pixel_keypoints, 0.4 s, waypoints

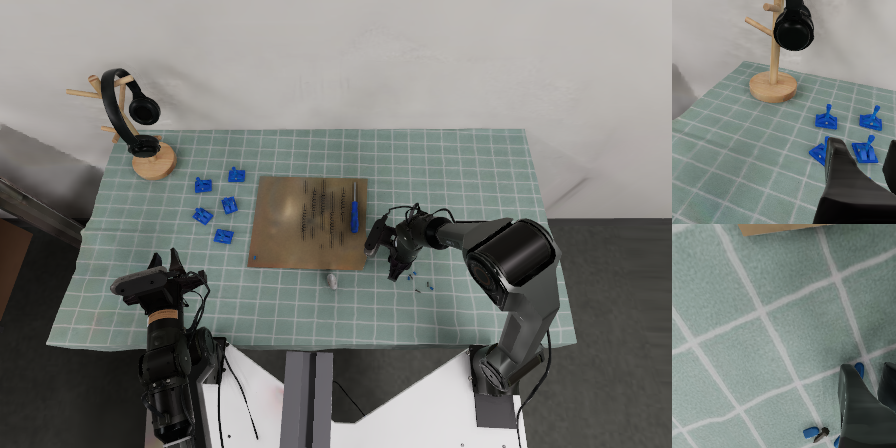R 156 90 931, 0 37 93, 44 -83 33, 15. L -333 66 734, -28 -72 63, 96 -26 13, 26. Camera 910, 0 -38 -92

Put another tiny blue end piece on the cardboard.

R570533504561561506563551501 L331629500342546500321554501
